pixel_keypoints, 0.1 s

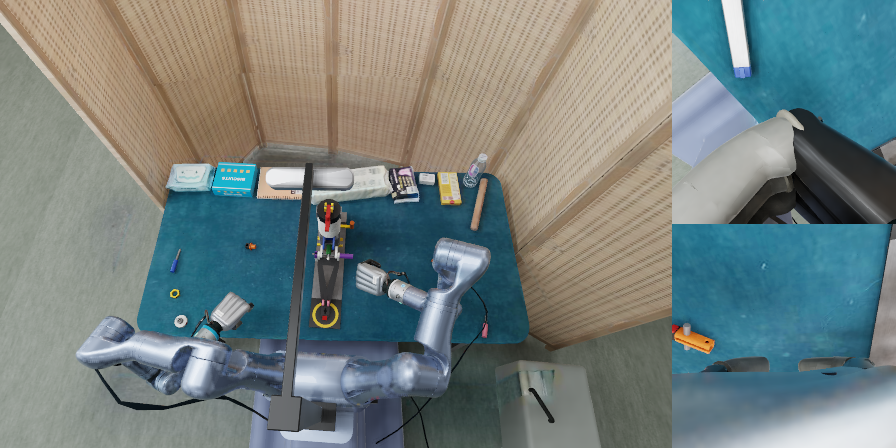R 126 168 1191, 27 11 96, -95 -11 28, 23, tips -9 103 116, -23 120 144, -29 85 92, -45 83 82, -60 78 70. L -301 303 1210, 19 42 89, 57 -78 24, 34, tips -2 92 117, 16 121 144, 19 65 66, 34 65 59, 50 71 53. Camera 1322, 0 -46 -89

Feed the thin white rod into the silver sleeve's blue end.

R538584497552584495536581498t500500499i500499500l500500500 L392629504411634504402650504t500500500i500500500m500500500l500500500
